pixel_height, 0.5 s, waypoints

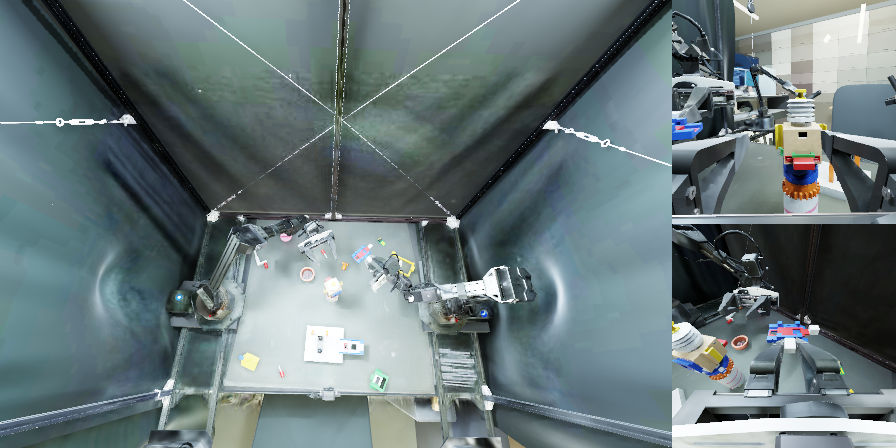R 165 1043 342, -64 25 72, 75 3 66, 15. L -1 1055 344, 44 -23 -87, -89 1 -46, 63. Camera 1252, 3 90 43, 100 -3 0

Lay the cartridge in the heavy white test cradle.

R369263208502509498485 L325268168497500500501
